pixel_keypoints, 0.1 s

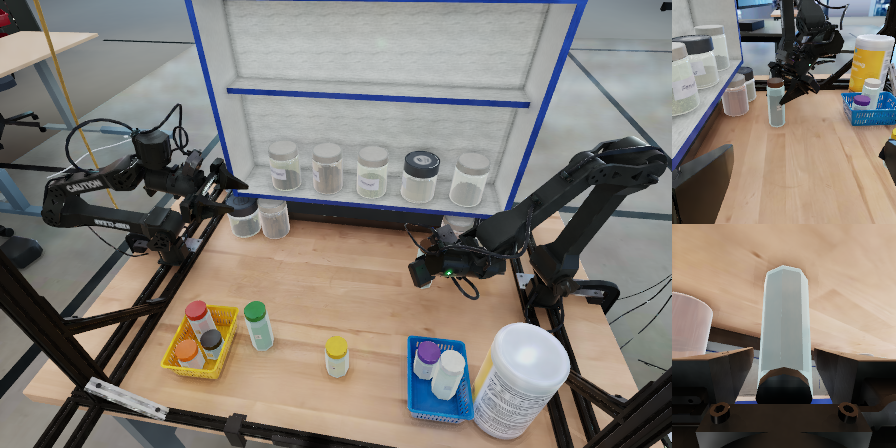R 219 86 892, -34 4 94, -88 34 -33, 58. L -216 -59 809, 97 23 -2, -17 65 -74, 79. Camera 740, -2 -75 -66

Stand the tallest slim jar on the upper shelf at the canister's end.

R625576511604548508577567505 L349441500392482497411440503
